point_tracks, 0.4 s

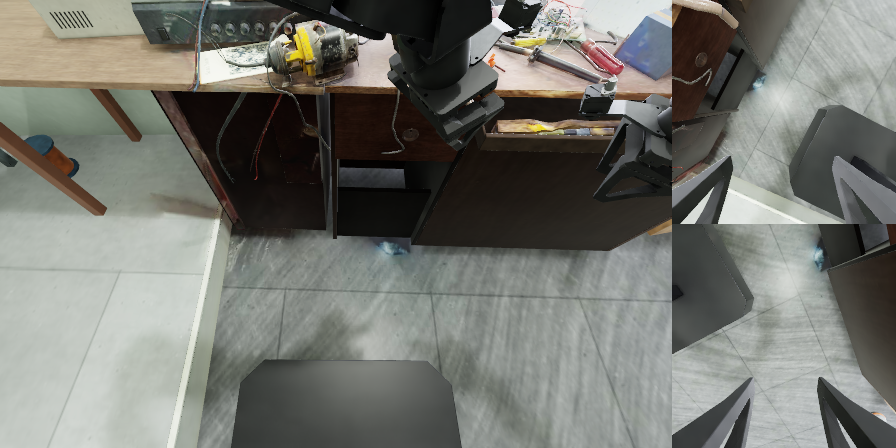R 361 -58 397, -8 44 89, 46 -78 43, 49. L 137 -133 386, 34 31 89, 43 78 -44, 79. Base. Camera 410, 0 -49 -87
0: (717.9, 109.9, 0.290)
1: (605.4, 199.9, 0.382)
2: (608.9, 162.5, 0.412)
10: (438.0, 41.6, 0.279)
11: (465.9, 146.6, 0.364)
12: (420.3, 98.1, 0.408)
base: (0.000, 0.000, 0.000)

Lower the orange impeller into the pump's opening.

0: (717.8, 109.8, 0.290)
1: (605.2, 199.9, 0.382)
2: (608.7, 162.3, 0.412)
10: (438.3, 41.6, 0.279)
11: (466.1, 146.9, 0.363)
12: (420.3, 98.0, 0.408)
base: (0.020, -0.002, 0.004)
